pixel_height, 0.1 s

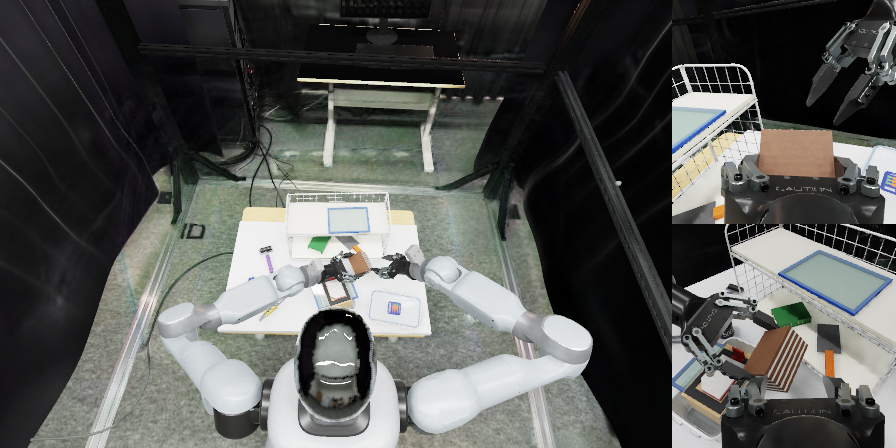R 167 1200 654, -53 69 49, 68 1 73, 63. L 107 1234 671, 83 37 42, 40 15 -91, 76. Camera 1406, 1 82 57, 100 -1 0

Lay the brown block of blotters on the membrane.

R378263206500500500500 L356266176492501512486
